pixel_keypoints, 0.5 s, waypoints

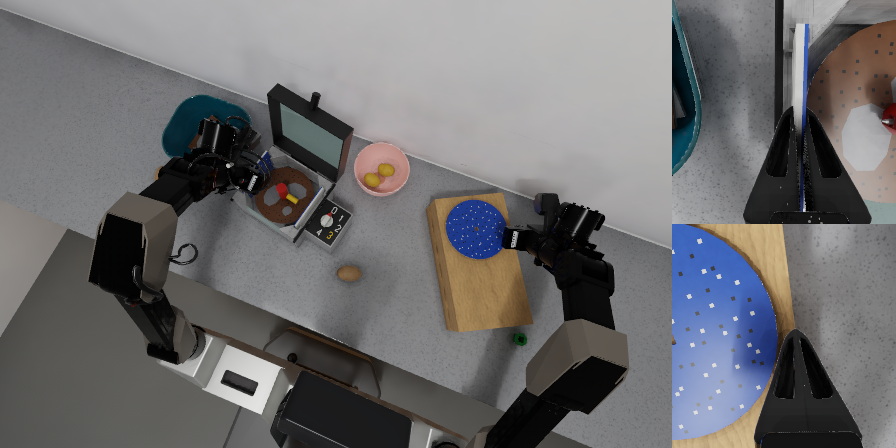R 433 11 810, 2 -29 96, 100 4 -1, 0. L -198 -132 825, 28 -21 94, 83 54 -12, 6. Camera 907, 0 -24 -97

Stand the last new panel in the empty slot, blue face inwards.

R708534501675507500683507500 L392426512428429509412415512
